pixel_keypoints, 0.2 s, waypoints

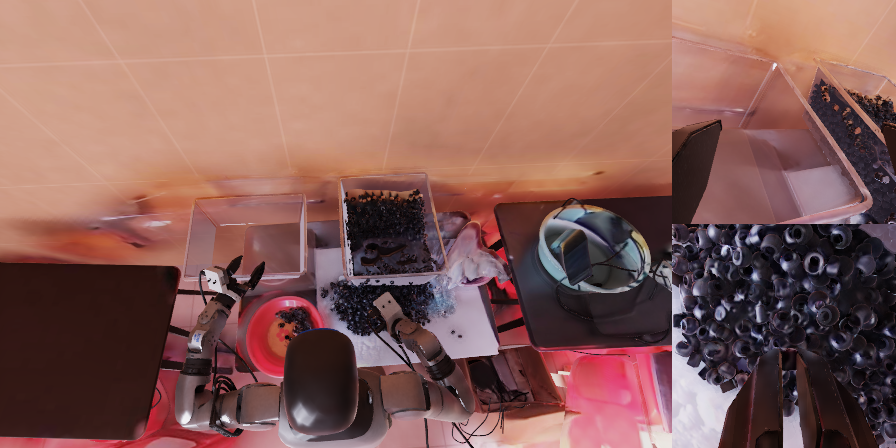R 126 261 975, -37 -5 93, 80 -52 30, 6. L -224 100 893, 43 -77 47, 83 13 -54, 79. Camera 1073, 0 -43 -90

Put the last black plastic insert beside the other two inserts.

R588670481564645489569641485 L389617500430563497401552502
